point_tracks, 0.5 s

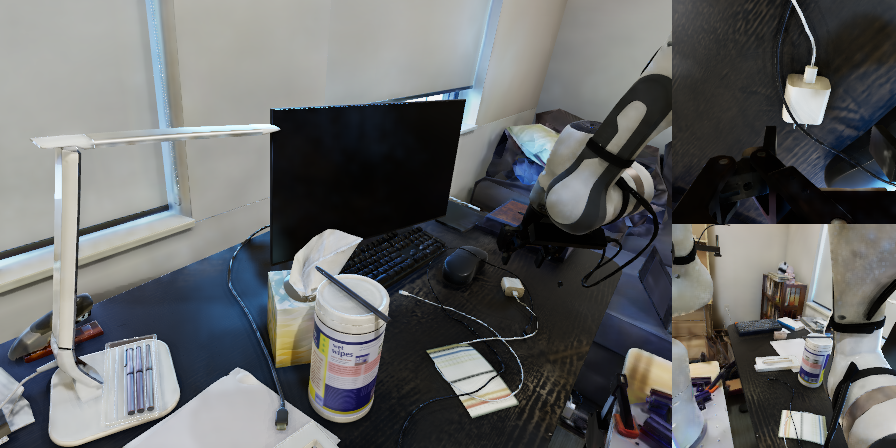R 418 87 967, -6 74 67, -100 -9 0, 70. Camera 575, 8 -89 -46
0: (541.5, 222.8, 0.887)
1: (540.9, 264.2, 0.967)
2: (501.3, 260.7, 0.967)

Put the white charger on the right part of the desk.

0: (540.8, 223.6, 0.889)
1: (540.3, 264.8, 0.969)
2: (500.6, 261.3, 0.969)
